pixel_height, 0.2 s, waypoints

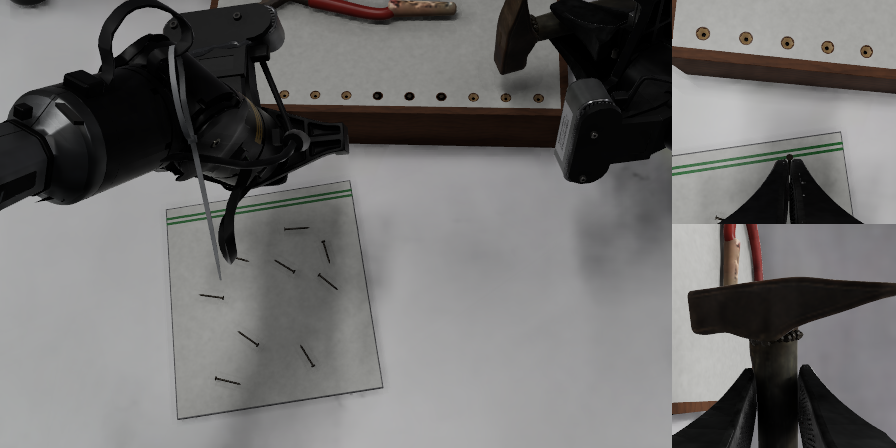R 132 586 459, -56 19 81, 4 -97 26, 21. L -105 622 371, 11 92 37, 99 -11 -2, 0. Camera 707, -8 89 45, 100 9 0

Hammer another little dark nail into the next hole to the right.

R569026121500500500479 L296144090518519499499
